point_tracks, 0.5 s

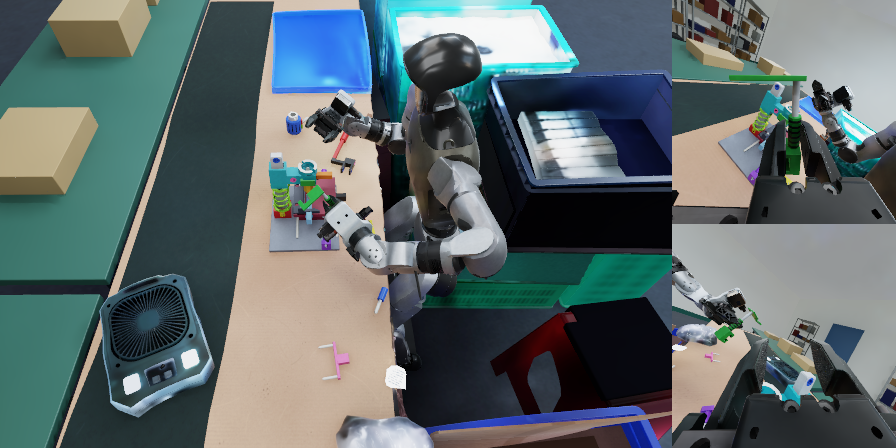R -43 -210 1031, -30 44 -85, -77 -63 -5, 45. L -14 -49 931, -54 -64 54, 74 -67 -6, 13. Camera 948, 0 -61 -79
0: (333.2, 120.3, 1.133)
1: (328.1, 141.9, 1.033)
2: (306.4, 123.9, 1.029)
10: (362.1, 238.7, 0.866)
11: (335.1, 195.3, 0.931)
12: (323.5, 205.9, 0.932)

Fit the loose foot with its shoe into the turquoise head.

0: (333.1, 120.4, 1.133)
1: (328.3, 142.2, 1.033)
2: (306.2, 123.8, 1.029)
10: (359.3, 226.4, 0.884)
11: (326.3, 182.7, 0.928)
12: (319.6, 189.5, 0.931)
